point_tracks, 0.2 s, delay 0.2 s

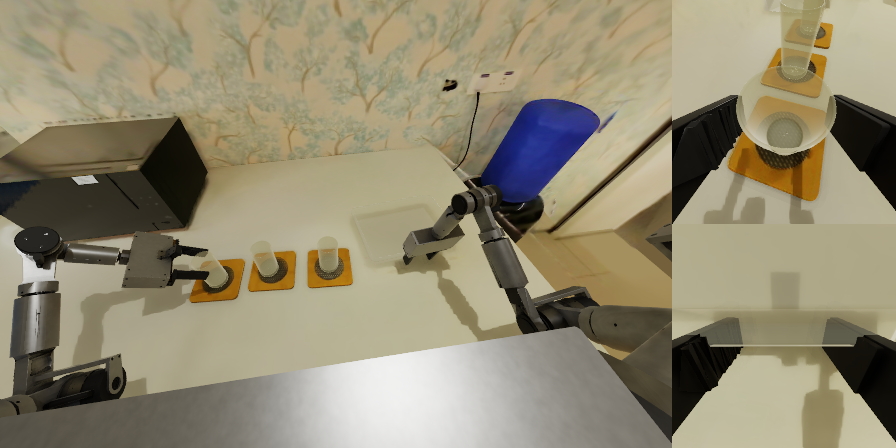R 272 110 759, -3 52 85, 97 -19 15, 72. L -389 116 666, 72 21 67, 37 69 -62, 72. Base. Head -8 49. Camera 682, -1 -66 -75
0: (432.0, 240.3, 0.657)
1: (405.2, 259.9, 0.752)
2: (430.6, 254.2, 0.766)
10: (150.6, 259.4, 0.586)
11: (202.6, 276.9, 0.638)
12: (202.1, 251.6, 0.694)
base: (0.000, 0.000, 0.000)
head: (-0.139, 0.850)

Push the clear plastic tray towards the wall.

0: (428.2, 235.3, 0.669)
1: (402.0, 254.4, 0.766)
2: (427.2, 249.0, 0.779)
10: (139.0, 257.8, 0.569)
11: (193.4, 275.9, 0.620)
12: (193.7, 250.1, 0.677)
head: (-0.138, 0.848)
